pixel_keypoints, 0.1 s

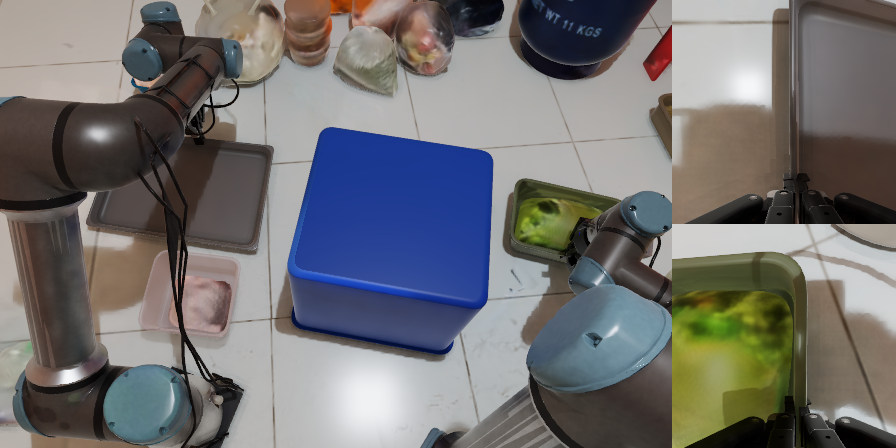R 508 68 1051, 4 28 96, -26 93 -26, 6. L -343 -213 1202, 7 73 68, -11 69 -72, 5. Camera 1016, 1 -45 -89

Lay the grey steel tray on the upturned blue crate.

R755526500730540499729553501 L351297494362370487364365484
